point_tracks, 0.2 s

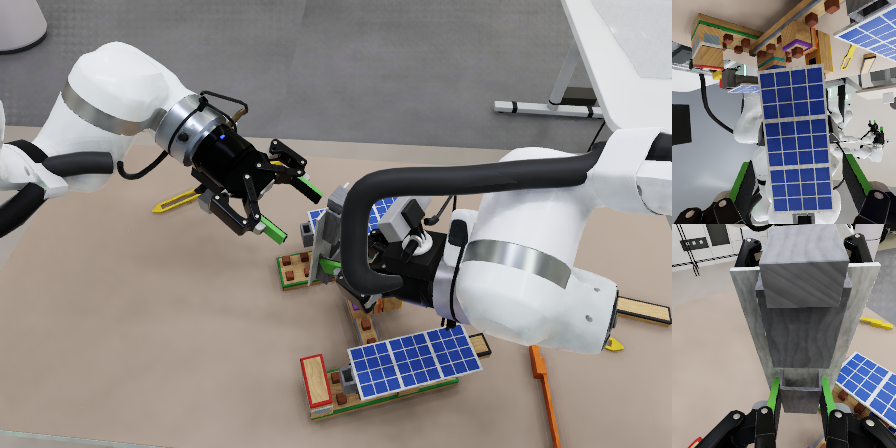R 3 45 706, -79 -15 60, 53 -66 53, 39. L -47 -8 689, 78 62 -2, 53 -65 54, 83. Camera 738, 0 -64 -77
0: (413.3, 273.5, 0.634)
1: (326.7, 270.9, 0.690)
2: (348.7, 241.8, 0.722)
10: (233.1, 163.5, 0.691)
11: (322.1, 194.6, 0.716)
12: (279.3, 243.4, 0.661)

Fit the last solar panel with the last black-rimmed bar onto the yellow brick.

0: (414.1, 275.3, 0.635)
1: (335.1, 263.1, 0.702)
2: (342.6, 253.2, 0.713)
10: (233.1, 163.6, 0.691)
11: (322.2, 194.5, 0.717)
12: (279.2, 243.5, 0.661)
